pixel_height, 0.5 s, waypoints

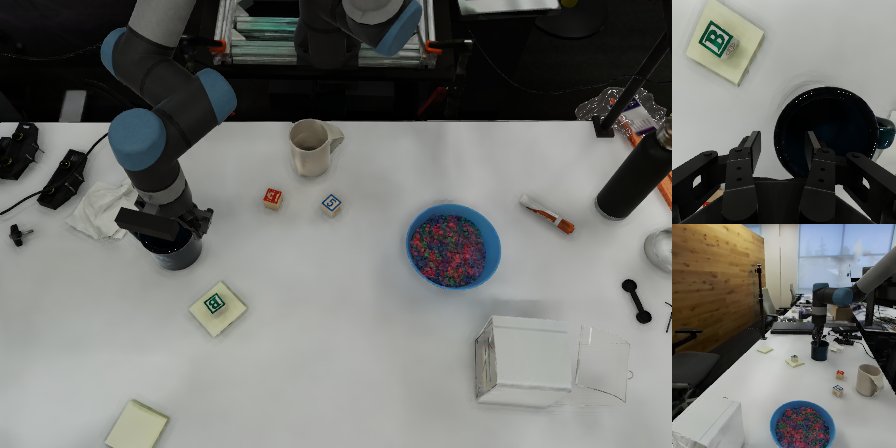R -274 948 474, 0 100 0, -97 0 26, 40. Camera 1060, 0 89 45, 100 0 0

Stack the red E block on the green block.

R177215166499500500512
